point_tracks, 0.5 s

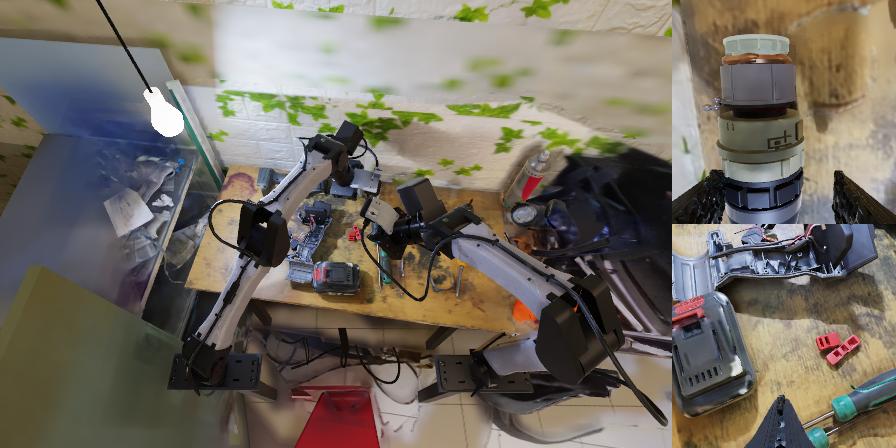R 86 33 857, -58 15 80, 42 -79 45, 0. L 54 -99 1044, 35 29 89, -25 95 -21, 54. Camera 906, -2 -49 -87
0: (410.3, 231.2, 0.761)
1: (370.8, 241.3, 0.853)
2: (374.0, 234.5, 0.862)
10: (341.0, 172.0, 0.937)
11: (351.9, 201.6, 1.036)
12: (358.0, 177.7, 1.052)

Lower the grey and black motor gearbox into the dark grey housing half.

0: (410.3, 230.9, 0.761)
1: (370.7, 241.0, 0.852)
2: (373.9, 234.1, 0.861)
10: (339.5, 172.8, 0.955)
11: (349.9, 200.9, 1.056)
12: (355.1, 177.4, 1.071)
